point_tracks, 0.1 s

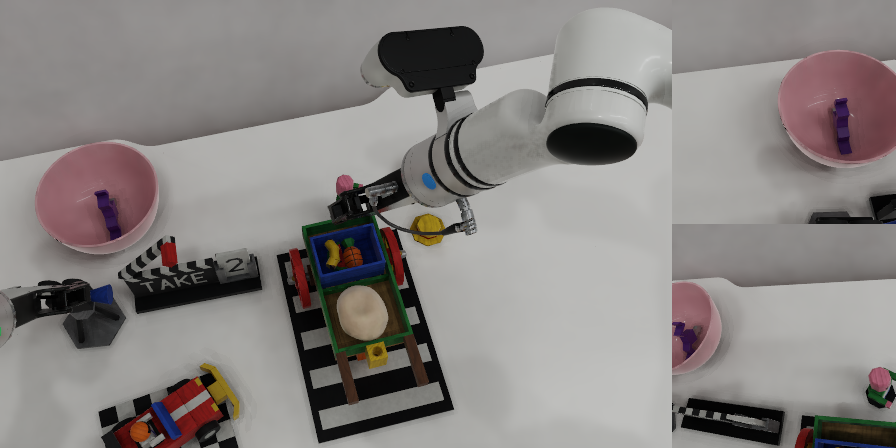R 23 -15 708, -42 19 89, 86 -22 46, 36. L -296 71 703, -4 -4 100, 100 -8 3, 58. Camera 804, 0 -46 -89
0: (420.4, 179.7, 0.601)
1: (334.9, 214.9, 0.695)
2: (381.3, 203.6, 0.721)
10: (-10.0, 315.0, 0.583)
11: (83.7, 291.1, 0.704)
12: (5.9, 297.4, 0.701)

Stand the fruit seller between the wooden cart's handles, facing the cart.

0: (412.7, 179.1, 0.621)
1: (338.6, 209.2, 0.722)
2: (383.8, 191.8, 0.743)
10: (-9.8, 315.0, 0.583)
11: (84.7, 291.0, 0.704)
12: (5.4, 297.3, 0.701)
